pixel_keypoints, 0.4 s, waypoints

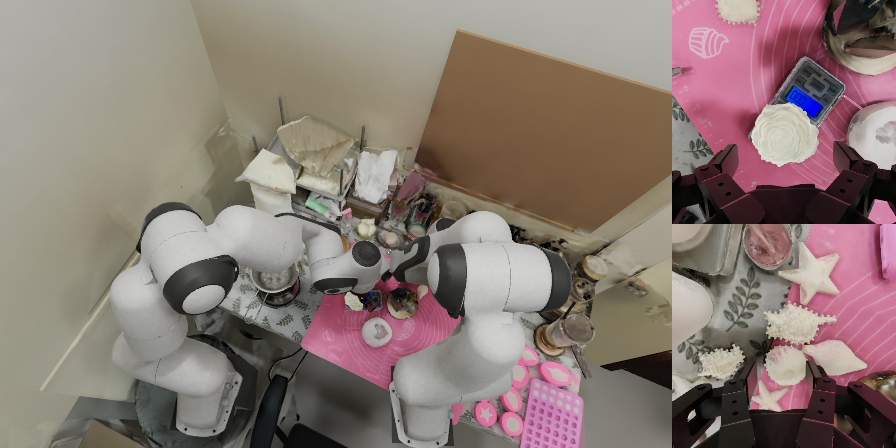R 284 161 1294, -2 46 89, -11 88 -46, 44. L 64 221 1208, -2 46 89, 60 71 -36, 85. Camera 1244, 2 -46 -89

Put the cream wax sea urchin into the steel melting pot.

R592554501584558502584590499 L523587499531626500510586499
